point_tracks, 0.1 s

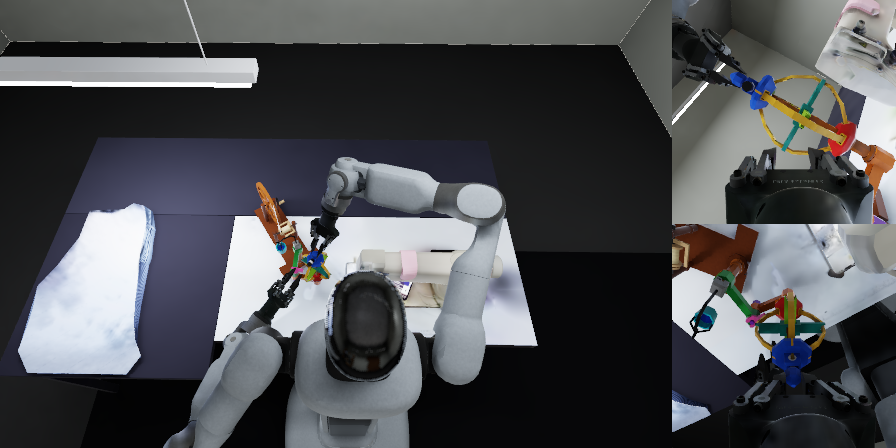R -64 92 1188, -30 76 57, 81 52 -27, 19. L -133 170 1276, 57 -74 36, 42 63 65, 39. Camera 1427, 0 -50 -87
0: (326.6, 224.1, 1.120)
1: (310.7, 249.8, 1.193)
2: (320.5, 256.5, 1.183)
10: (274.6, 302.9, 1.234)
11: (300.9, 278.8, 1.296)
12: (292.4, 269.2, 1.257)

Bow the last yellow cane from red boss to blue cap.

0: (326.5, 224.1, 1.119)
1: (313.0, 251.4, 1.190)
2: (318.1, 254.9, 1.185)
10: (279.0, 310.1, 1.256)
11: (300.7, 284.1, 1.329)
12: (294.1, 275.8, 1.284)
